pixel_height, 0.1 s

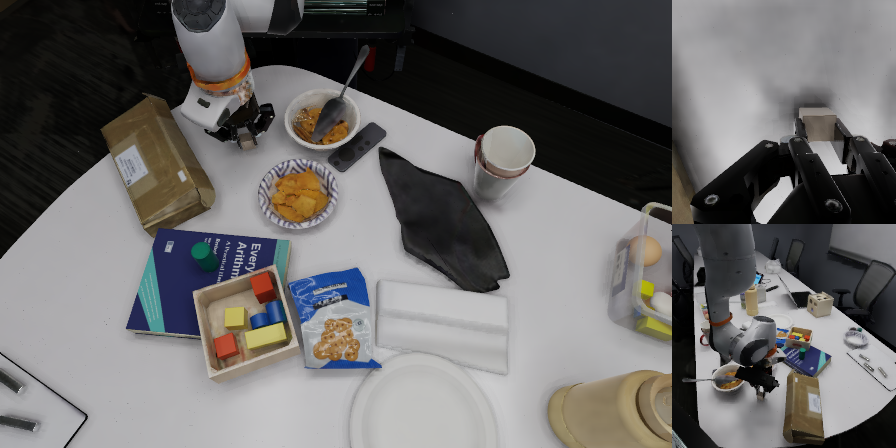R -187 704 548, -3 99 14, 96 -1 28, 27. Camera 732, -1 89 45, 100 1 0

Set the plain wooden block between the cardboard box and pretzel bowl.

R247139027501500500473
